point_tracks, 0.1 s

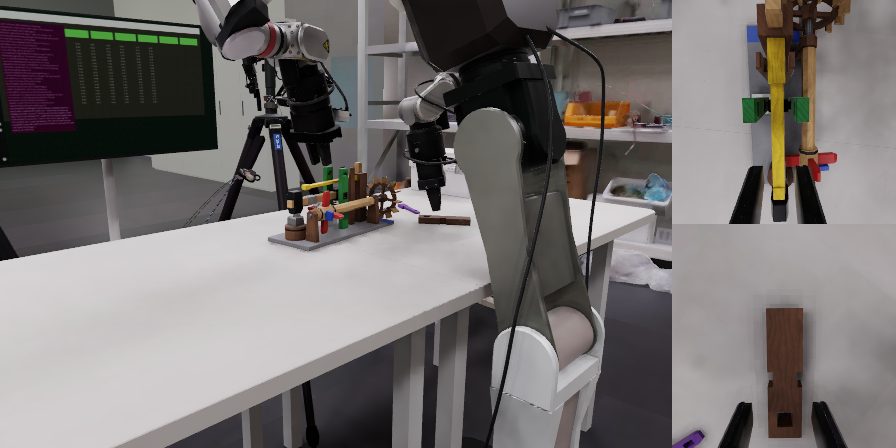R 249 -49 1341, 20 96 19, -22 23 -95, 45. L -36 -143 1185, 18 89 42, 76 15 -63, 22. Camera 316, 0 -97 -24
0: (427.1, 157.5, 1.318)
1: (435.6, 202.0, 1.371)
2: (434.4, 207.1, 1.310)
10: (309.3, 106.6, 1.135)
11: (327.1, 160.3, 1.172)
12: (313.1, 159.0, 1.198)

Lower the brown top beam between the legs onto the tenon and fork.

0: (427.5, 158.0, 1.317)
1: (436.0, 202.5, 1.370)
2: (434.7, 207.6, 1.308)
10: (308.6, 103.3, 1.133)
11: (326.2, 157.2, 1.171)
12: (312.3, 155.9, 1.197)
